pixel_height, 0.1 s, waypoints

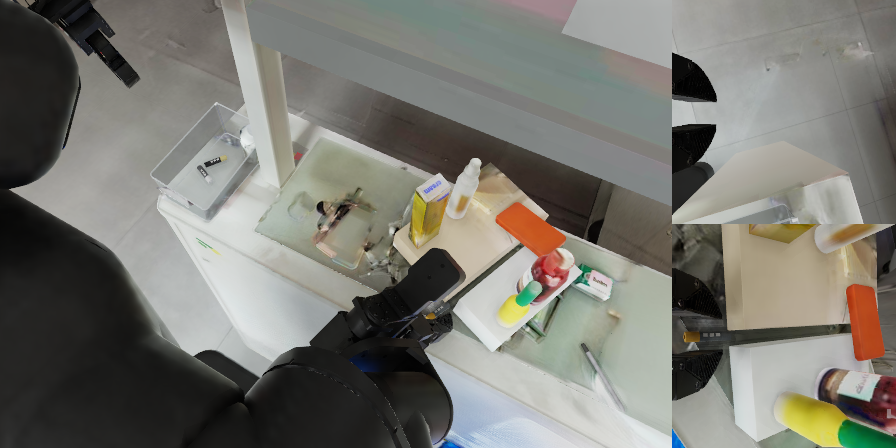R 154 688 237, 56 74 37, 55 0 -83, 28. L -373 580 635, 10 97 21, 71 8 -70, 20. Camera 706, 0 87 50, 100 0 0

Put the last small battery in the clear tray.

R435311018499501501472 L126075126500501500499
